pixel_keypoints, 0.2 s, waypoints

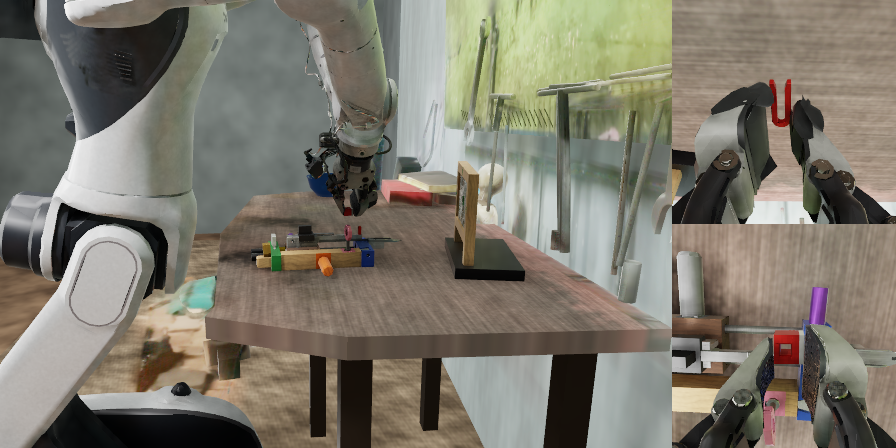R 24 -31 1140, -11 72 68, 98 -4 20, 18. L 60 -46 1295, 7 97 23, -15 -22 96, 10. Camera 336, 0 -97 -24

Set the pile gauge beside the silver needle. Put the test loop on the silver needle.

R527408492514481494523479491 L527389494530468490532471497
